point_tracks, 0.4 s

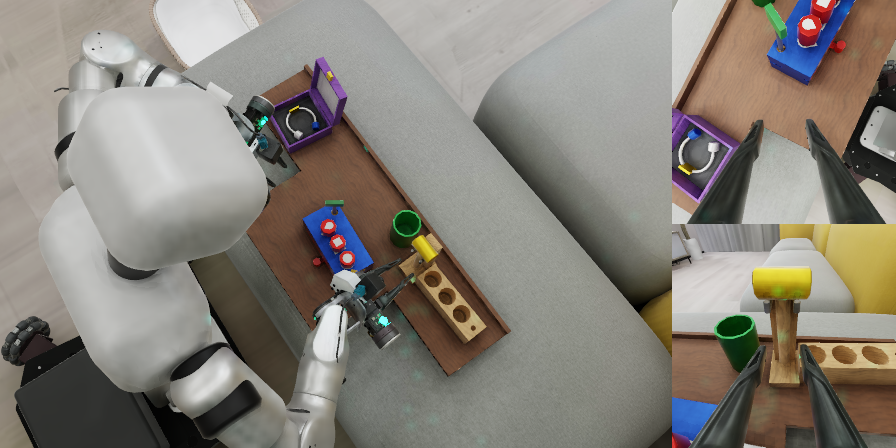R 107 78 1028, 78 -53 35, 62 75 -24, 28. L -103 -86 1062, 57 49 66, -49 85 -20, 36. Camera 1145, 0 -30 -95
0: (344.6, 313.9, 0.986)
1: (391.7, 260.6, 1.034)
2: (410.5, 283.1, 1.022)
10: (226.9, 131.7, 0.983)
11: (267.0, 187.0, 1.056)
12: (283.9, 159.3, 1.068)

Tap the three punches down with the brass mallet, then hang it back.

0: (347.3, 311.8, 0.989)
1: (394.0, 258.5, 1.036)
2: (413.2, 281.5, 1.024)
10: (227.0, 131.8, 0.983)
11: (267.0, 187.1, 1.056)
12: (283.9, 159.4, 1.068)
